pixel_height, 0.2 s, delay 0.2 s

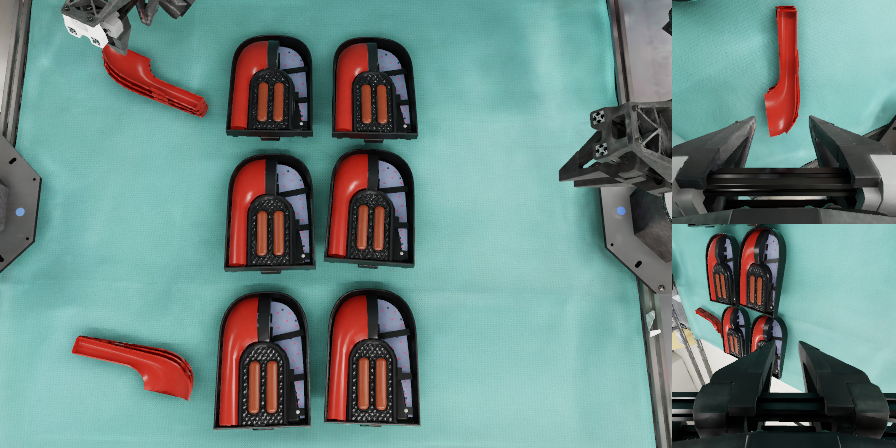R 253 576 189, -58 81 0, 81 58 -4, 20. L -247 682 409, -7 98 -19, -42 -20 -88, 50. Camera 791, 1 97 23, 100 -1 0

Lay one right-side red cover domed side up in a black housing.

R577174215500500500501 L133043093495500503501
